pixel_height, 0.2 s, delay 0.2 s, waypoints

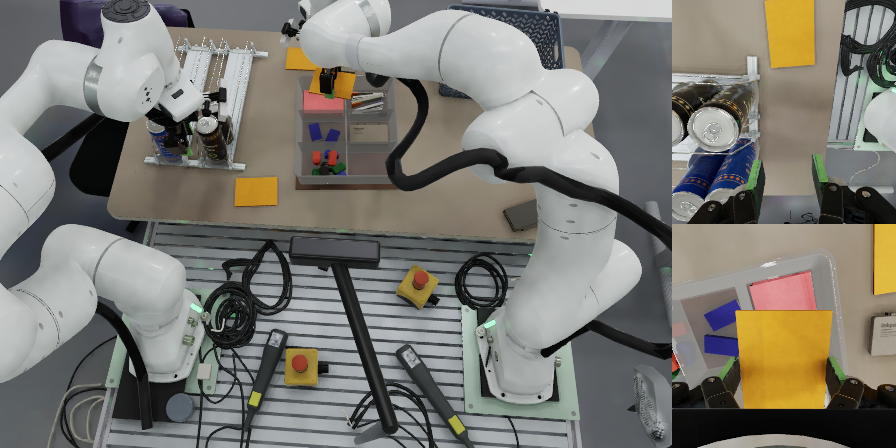R -1 972 813, 0 100 0, 21 0 98, 75. L -305 892 590, 0 100 0, 5 0 -100, 46. Camera 1082, 1 91 41, 100 -1 0

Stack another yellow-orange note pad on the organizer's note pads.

R323092063499474500489 L187142190500499500500
